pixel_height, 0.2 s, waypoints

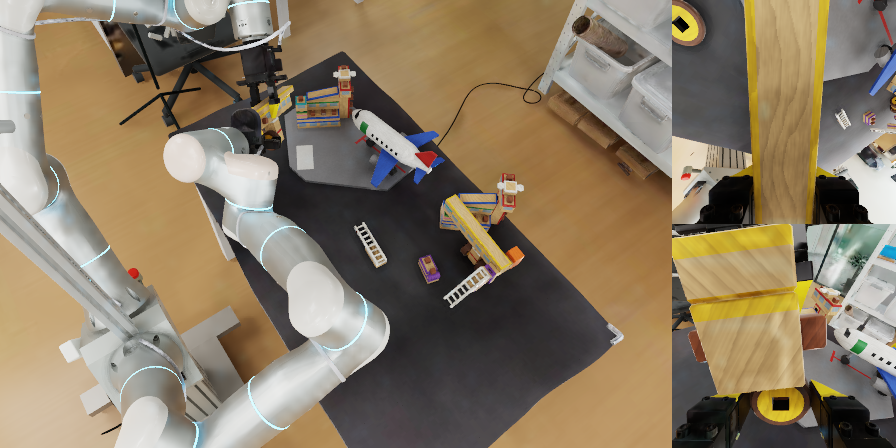R -171 1088 880, 35 66 67, 94 -25 -24, 52. L -178 1045 932, 13 71 -69, 92 -34 -18, 31. Camera 1260, 0 87 50, 100 0 0

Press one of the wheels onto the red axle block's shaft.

R270141171500501500460 L267114215500500500469
